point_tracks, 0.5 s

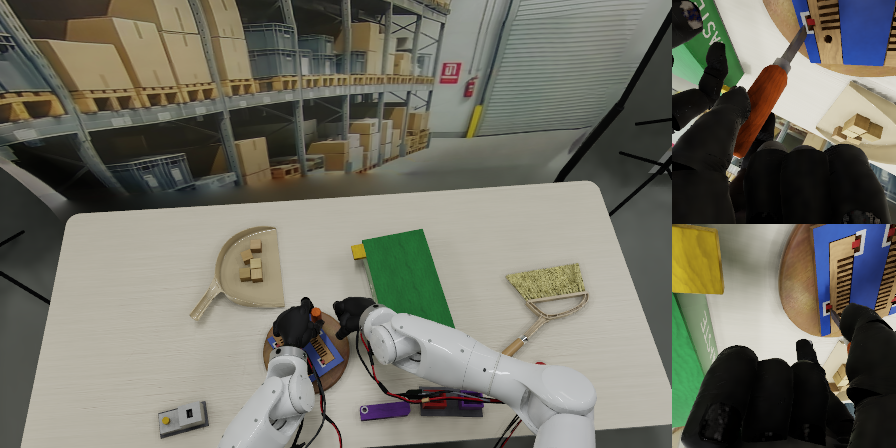R 15 250 1298, -66 52 54, -7 68 -73, 39, tips 7 -113 206, 12 -162 200, -3 -123 128, 10 -123 116, 29 -121 107. L -48 220 1278, 69 -16 70, -61 -64 46, 20, tips 2 130 218, -2 156 201, -14 122 126, 0 125 114, 14 123 106. Camera 1369, -1 -49 -87
0: (376.8, 305.5, 1.233)
1: (342.8, 317.3, 1.319)
2: (341.3, 337.0, 1.276)
3: (0.007, -0.113, 0.206)
4: (0.012, -0.162, 0.200)
5: (-0.003, -0.123, 0.128)
6: (0.010, -0.123, 0.116)
7: (0.029, -0.121, 0.107)
10: (277.4, 331.0, 1.194)
11: (311.1, 309.8, 1.287)
12: (321.0, 321.8, 1.269)
13: (0.002, 0.130, 0.218)
14: (-0.002, 0.156, 0.201)
15: (-0.014, 0.122, 0.126)
16: (0.000, 0.125, 0.114)
17: (0.014, 0.123, 0.106)

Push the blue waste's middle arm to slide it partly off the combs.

0: (376.8, 305.5, 1.233)
1: (342.8, 317.5, 1.319)
2: (341.3, 336.8, 1.276)
3: (0.007, -0.112, 0.206)
4: (0.012, -0.163, 0.200)
10: (277.6, 332.8, 1.206)
11: (313.5, 314.4, 1.294)
12: (318.5, 320.3, 1.285)
